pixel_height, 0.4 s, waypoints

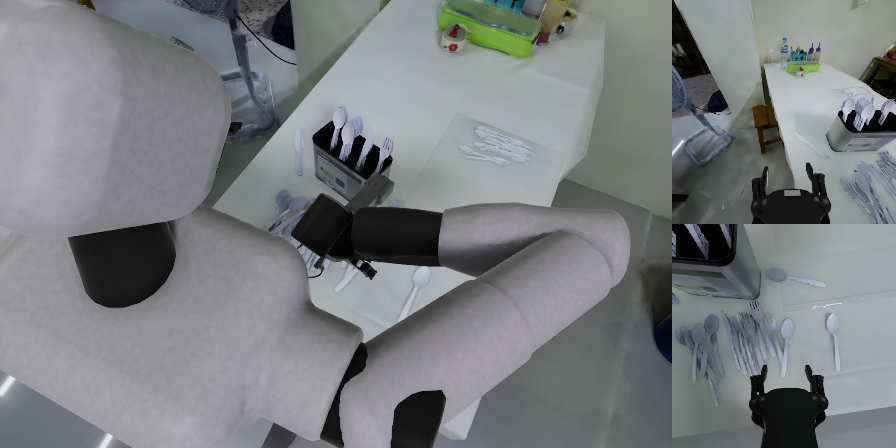R 31 759 378, 19 95 24, 78 0 -63, 70. L -252 693 704, 55 59 59, 75 -3 -66, 70. Camera 839, 0 85 52, 100 0 0

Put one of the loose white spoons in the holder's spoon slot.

R351263069498507501500
